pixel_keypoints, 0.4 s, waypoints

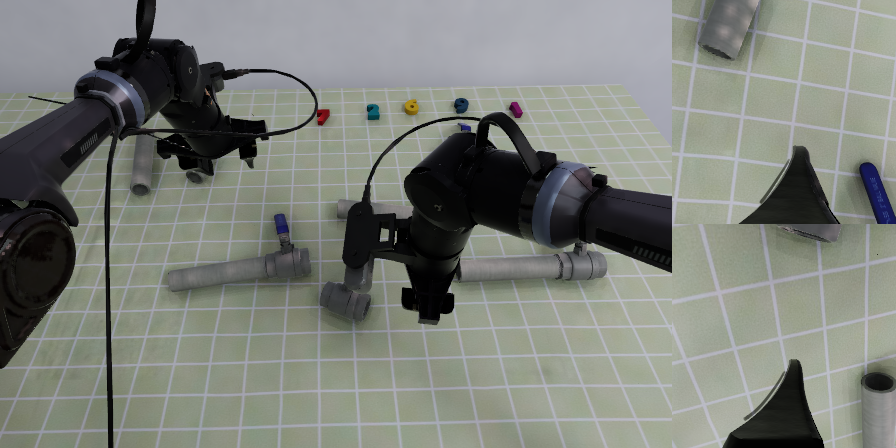R 107 68 531, 8 46 88, 13 -88 45, 63. L -159 -92 638, 6 30 95, 98 -18 -1, 55. Camera 551, -2 -62 -78

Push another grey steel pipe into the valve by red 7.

R514575490513650520537572485 L328327628375397602335384607
